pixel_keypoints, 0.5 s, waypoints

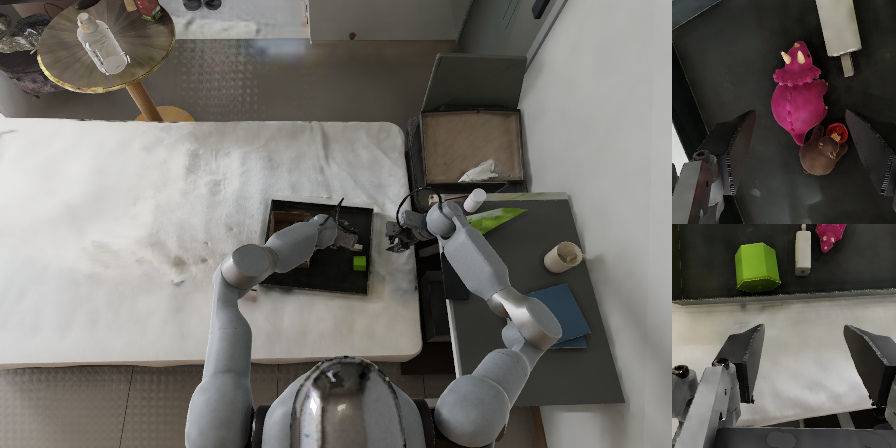R 180 62 1398, -41 26 88, 15 -93 34, 54. L 26 43 1528, 25 8 97, -39 92 2, 61. Camera 1451, 1 -41 -91

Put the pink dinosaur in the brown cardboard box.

R572515500551544499554510501 L500514514505530513511504513
